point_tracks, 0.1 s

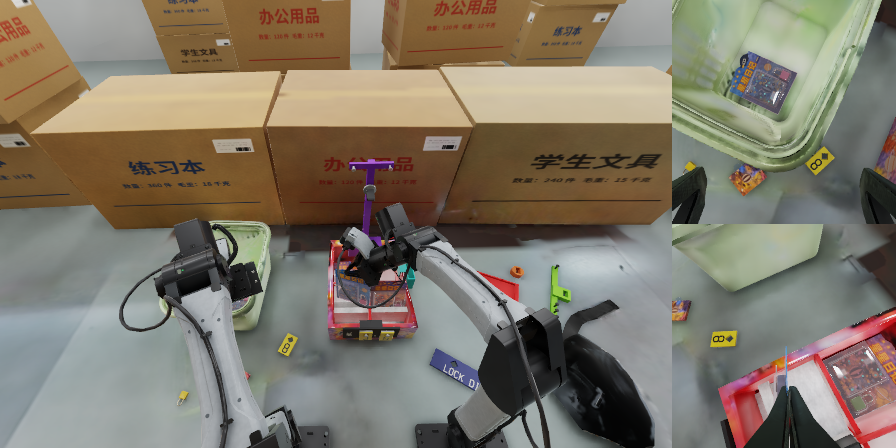R 34 123 727, -68 38 63, 38 -55 74, 2. L -234 147 621, -16 31 94, 92 -30 25, 94. Camera 822, -2 -68 -73
0: (385.9, 257.4, 0.651)
1: (347.7, 274.5, 0.719)
2: (350.5, 268.8, 0.735)
10: (216.5, 285.0, 0.508)
11: (255.3, 281.7, 0.635)
12: (202.8, 300.3, 0.606)

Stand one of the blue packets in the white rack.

0: (385.4, 257.4, 0.652)
1: (346.7, 273.0, 0.720)
2: (349.4, 267.6, 0.735)
10: (216.6, 285.1, 0.508)
11: (255.5, 281.7, 0.635)
12: (202.6, 300.4, 0.606)
